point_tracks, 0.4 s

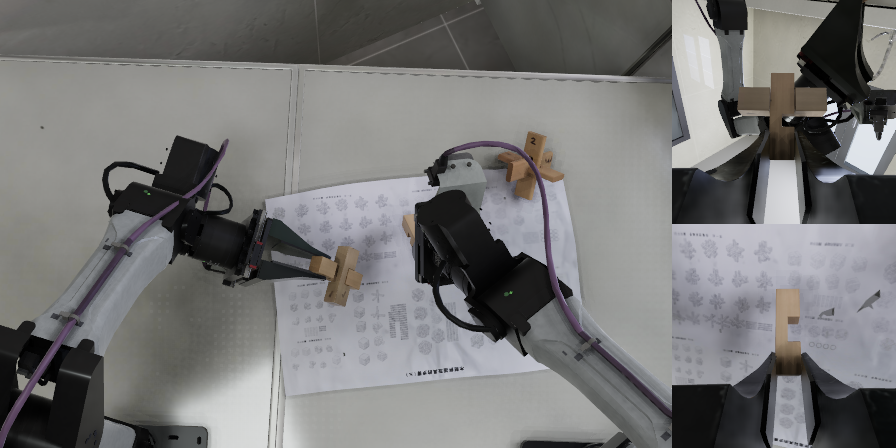R 117 32 963, -26 -34 91, 97 -13 23, 19. L -24 51 865, 91 32 26, 25 -94 25, 19. Camera 1028, 0 -17 -99
0: (462.8, 285.8, 0.855)
1: (411.0, 250.2, 0.959)
2: (438.8, 246.0, 0.968)
10: (218.2, 235.2, 0.834)
11: (319.5, 251.2, 0.870)
12: (310.9, 282.6, 0.860)

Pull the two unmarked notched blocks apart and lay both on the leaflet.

0: (441.1, 308.3, 0.876)
1: (414.4, 235.9, 0.958)
2: (429.3, 235.4, 0.960)
10: (218.2, 231.7, 0.833)
11: (317.7, 253.8, 0.867)
12: (313.5, 270.0, 0.863)
